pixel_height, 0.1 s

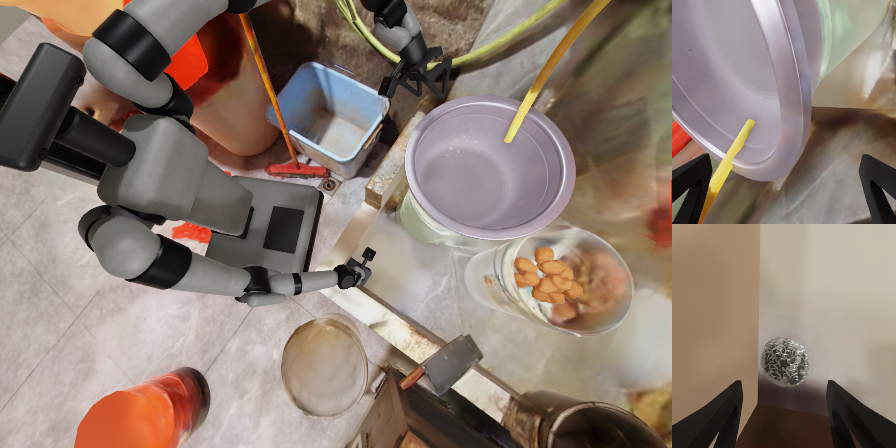R -33 991 47, -7 94 32, 83 24 -51, 51. L 181 511 463, 52 77 -37, -42 60 68, 88. Camera 1063, -12 97 23, 99 12 0

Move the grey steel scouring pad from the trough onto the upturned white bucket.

R356266065499499499499 L430093551500500500502
